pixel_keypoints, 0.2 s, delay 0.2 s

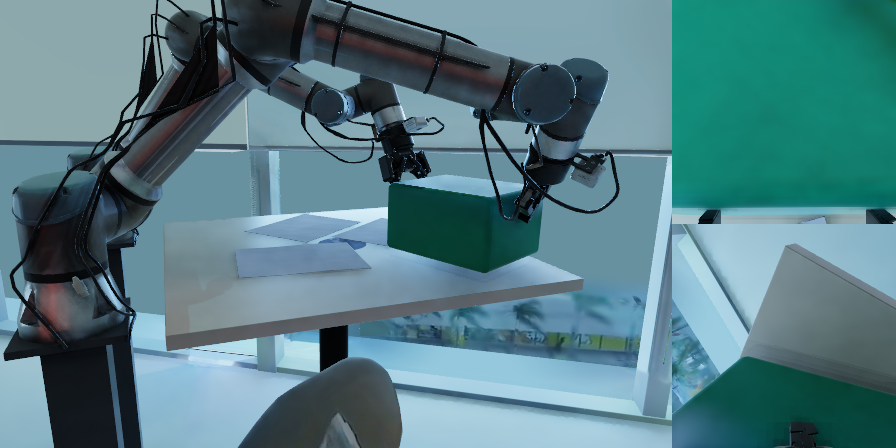R 376 -17 981, 0 67 74, -67 55 -50, 0. L 188 -69 1184, 30 95 -8, -74 17 -65, 87. Camera 331, 0 -97 -23

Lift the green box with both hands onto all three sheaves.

R686417524671479522667487522 L550384513549458511581448514
